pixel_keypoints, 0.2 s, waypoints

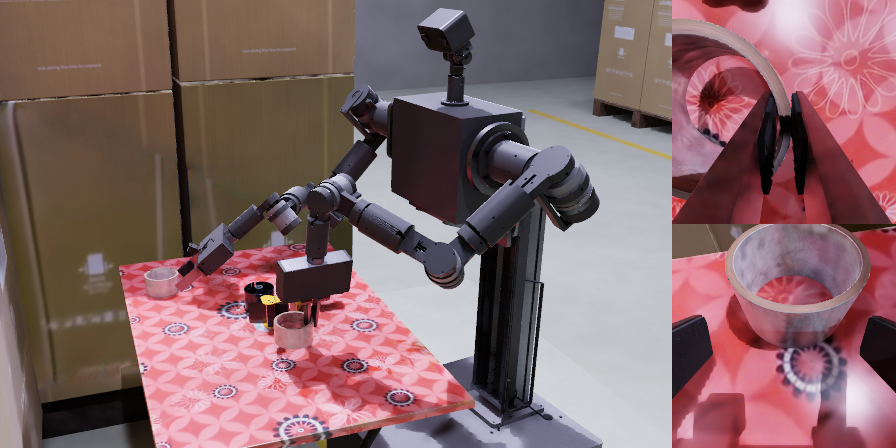R -394 139 1986, -75 65 12, -13 -32 94, 86. L -56 213 1704, -8 86 51, 91 -14 39, 8. Base. Camera 847, 0 -94 -34

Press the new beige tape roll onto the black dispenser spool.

R383529499349586497351567498 L478570497478635497471638499 B500500500
